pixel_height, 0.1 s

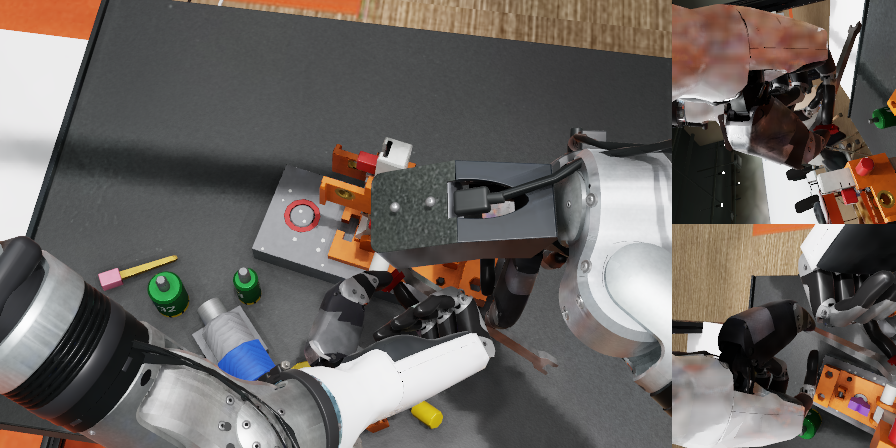R 113 587 196, -15 89 -43, 2 43 90, 25, tips 11 84 182, 0 125 182, -11 82 116, -28 85 117, -46 87 119. L 42 575 210, 6 39 92, -81 -53 27, 4, tips 6 -91 180, -4 -114 176, -16 -84 118, -33 -83 117, -51 -87 118. Camera 765, 0 91 41, 100 0 0

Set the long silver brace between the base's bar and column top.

R489302179501500500501t500500500i500500500 L394280191500500500496t500500500i500500500m500500500
